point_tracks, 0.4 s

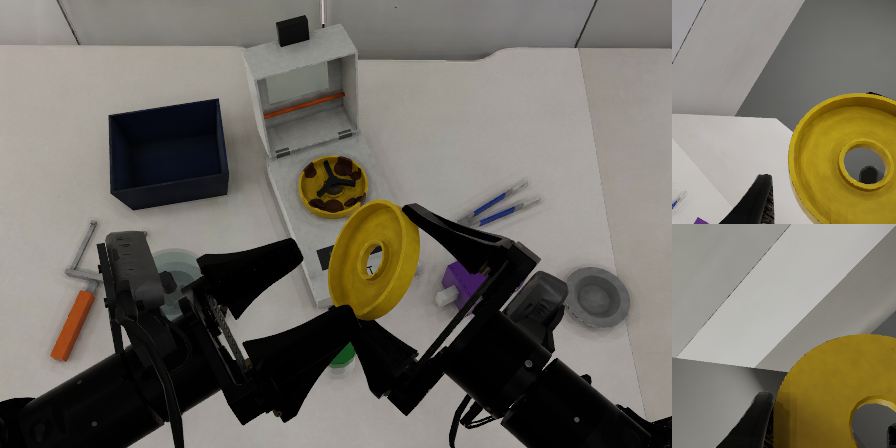R 36 30 452, -72 -63 30, -53 77 35, 85. L -19 43 434, 85 -50 19, 40 37 -84, 99. Camera 713, 0 -49 -87
0: (519.3, 382.1, 0.416)
1: (427.6, 208.4, 0.434)
2: (346.5, 318.0, 0.471)
10: (152.3, 379.7, 0.411)
11: (343.5, 329.7, 0.384)
12: (280.9, 251.5, 0.484)

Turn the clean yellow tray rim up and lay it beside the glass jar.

0: (519.5, 381.4, 0.414)
1: (425.0, 210.3, 0.432)
2: (347.8, 313.9, 0.467)
10: (152.2, 379.6, 0.412)
11: (343.6, 330.1, 0.383)
12: (280.7, 251.3, 0.484)
